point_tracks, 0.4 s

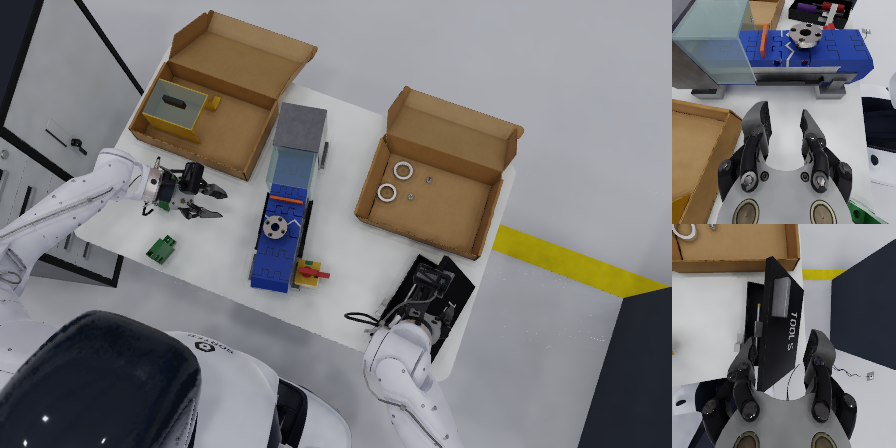R 197 175 1126, 42 -24 88, 87 39 -31, 66. L -269 -43 1262, 90 26 36, -18 95 -25, 41. Camera 1321, 1 -25 -97
0: (414.2, 332.4, 1.021)
1: (412.0, 299.4, 1.139)
2: (450.3, 317.5, 1.113)
10: (168.8, 190.9, 1.219)
11: (217.5, 218.1, 1.255)
12: (223.7, 193.4, 1.270)

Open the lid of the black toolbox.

0: (409.8, 327.2, 1.040)
1: (409.0, 295.8, 1.159)
2: (446.4, 313.2, 1.131)
10: (168.4, 191.0, 1.219)
11: (217.2, 217.9, 1.256)
12: (223.2, 193.6, 1.270)
